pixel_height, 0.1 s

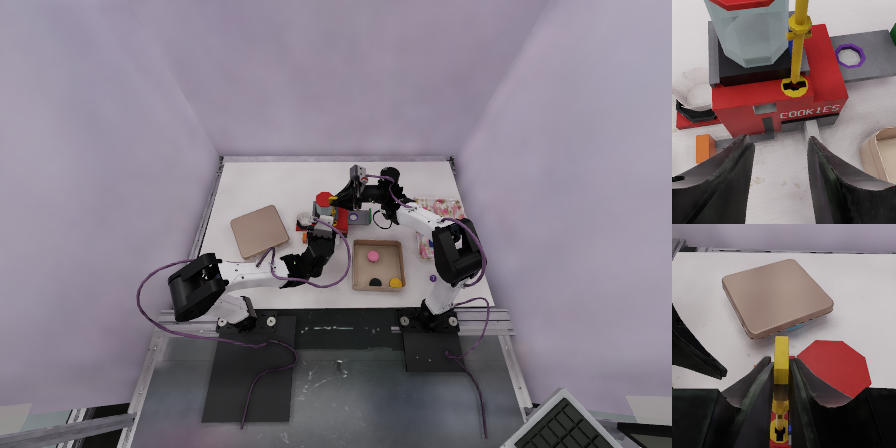R -1 708 510, -100 5 2, 2 0 100, 8. L -32 798 435, 18 27 95, 98 1 -18, 40. Camera 945, 1 86 51, 100 -1 0

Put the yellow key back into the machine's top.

R334202230500500500492 L325233147500500500499
